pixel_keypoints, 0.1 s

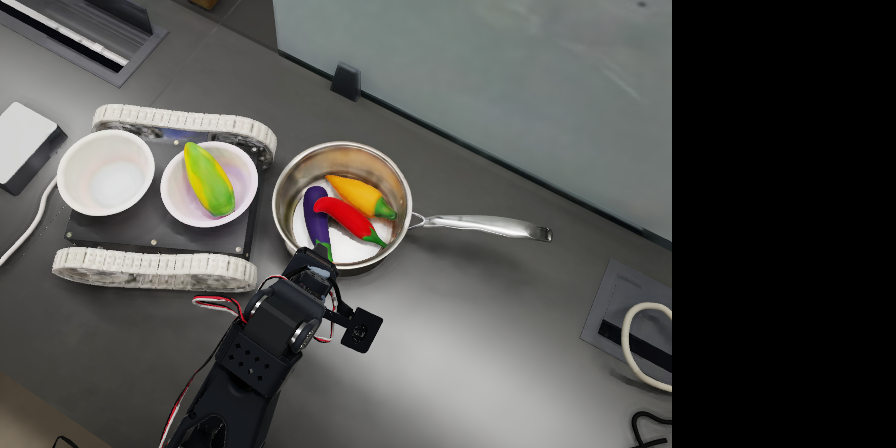R -33 51 567, -4 -7 100, 53 -85 -4, 35. Camera 667, 3 -35 -93

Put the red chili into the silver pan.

R463619491453617493480550493
